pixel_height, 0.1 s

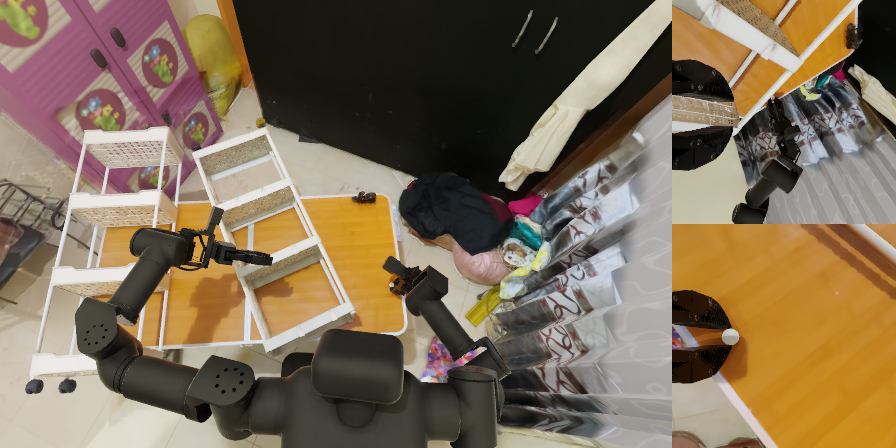R 249 1411 338, -22 97 14, 53 0 85, 17. L -199 1093 347, 88 48 -1, 42 -77 -48, 28. Camera 1427, 1 92 39, 100 -1 0

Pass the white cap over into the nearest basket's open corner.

R395287016500500500494 L267259334500500500499
